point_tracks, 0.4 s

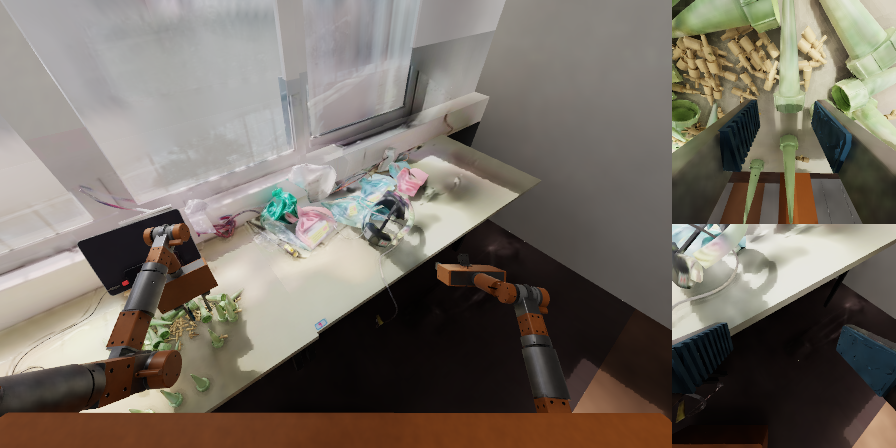R 389 142 911, 0 -5 100, 100 2 0, 88. L -419 270 845, 14 83 55, 80 -42 42, 43. Base. Camera 841, 0 -71 -71
0: (470.5, 275.3, 0.791)
1: (436.7, 266.4, 0.911)
2: (469.2, 267.0, 0.910)
10: (183.0, 283.9, 0.780)
11: (210.6, 305.8, 0.859)
12: (189.8, 317.1, 0.832)
base: (0.000, 0.000, 0.000)

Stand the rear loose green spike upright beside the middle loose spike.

0: (470.6, 275.2, 0.791)
1: (436.7, 266.3, 0.910)
2: (469.2, 266.9, 0.910)
10: (183.6, 284.2, 0.783)
11: (210.4, 306.4, 0.861)
12: (191.5, 316.9, 0.836)
base: (0.000, 0.000, 0.001)
